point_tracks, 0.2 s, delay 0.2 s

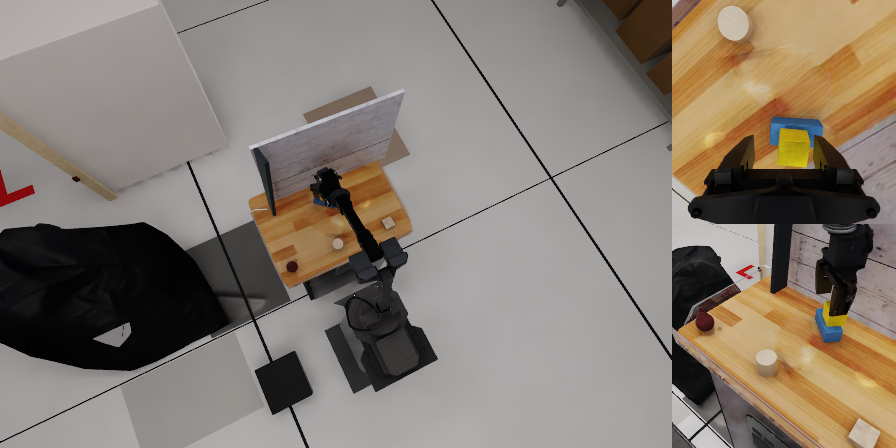R -19 -75 1132, -1 27 96, -98 -21 5, 55. Camera 1151, 2 -28 -96
0: (328.9, 180.5, 1.017)
1: (342.6, 199.6, 1.130)
2: (315.8, 193.8, 1.134)

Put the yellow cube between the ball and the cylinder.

0: (327.4, 173.8, 1.022)
1: (341.0, 194.5, 1.136)
2: (314.4, 187.2, 1.140)
